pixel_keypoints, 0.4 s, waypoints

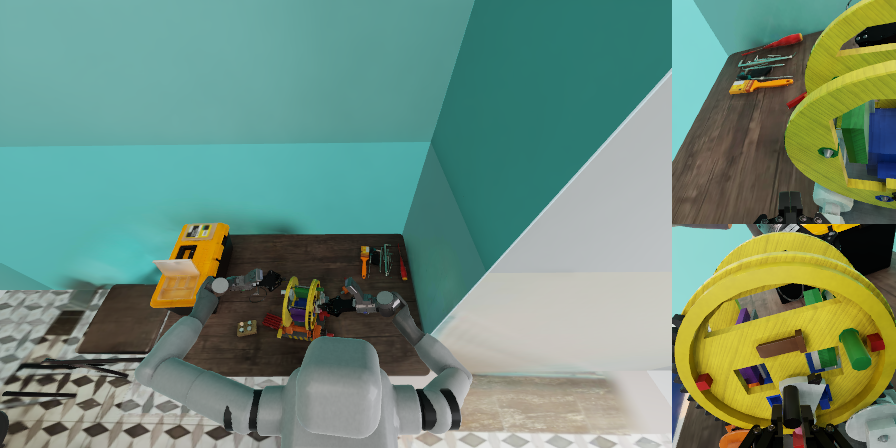R -48 349 1065, -96 14 24, 13 -54 83, 15. L -229 246 1116, 88 3 48, 16 92 -36, 0. Camera 1192, -1 -64 -77

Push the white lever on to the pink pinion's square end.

R516615516489622513489617504 L421586500449586500448580500
